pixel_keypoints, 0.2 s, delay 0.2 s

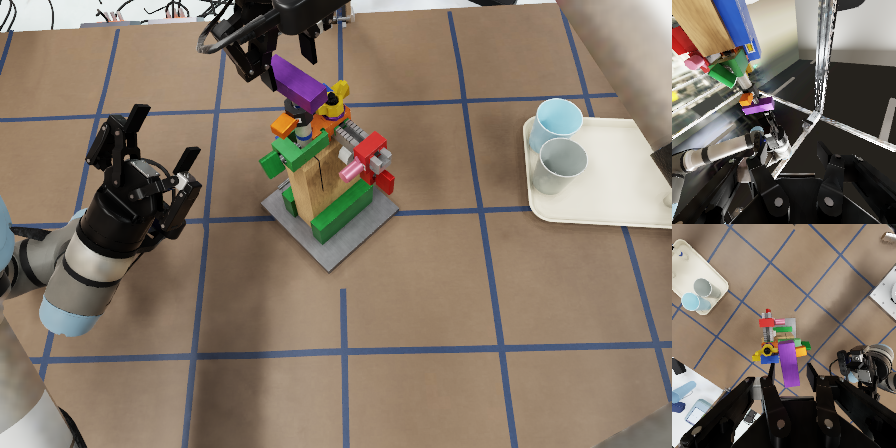R -52 -172 550, 5 43 90, -76 60 -24, 51. L -192 -111 575, 56 -75 -35, -76 -63 13, 76. Camera 809, -4 -41 -91

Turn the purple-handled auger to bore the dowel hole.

R440157549476262541437316538 L291474500
